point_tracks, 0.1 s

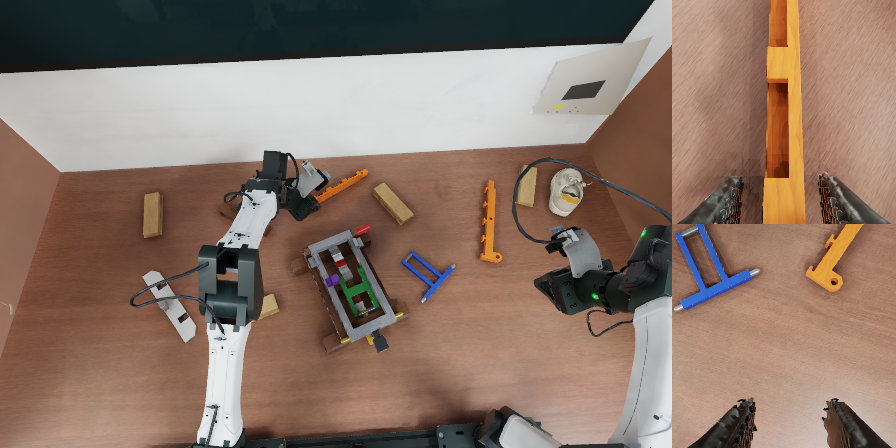R 396 104 666, -15 3 99, 95 -29 15, 32. L -64 -61 987, 49 4 87, 62 69 -38, 37. Camera 865, -1 -48 -88
0: (606.9, 289.7, 0.547)
1: (537.0, 284.5, 0.662)
2: (560.9, 275.8, 0.670)
10: (285.9, 197.3, 0.883)
11: (318.9, 208.7, 0.976)
12: (306.6, 195.0, 0.998)

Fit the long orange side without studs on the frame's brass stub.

0: (610.2, 288.6, 0.552)
1: (542.6, 285.7, 0.668)
2: (567.6, 278.8, 0.674)
10: (285.9, 197.3, 0.883)
11: (318.9, 208.8, 0.976)
12: (306.6, 195.0, 0.998)
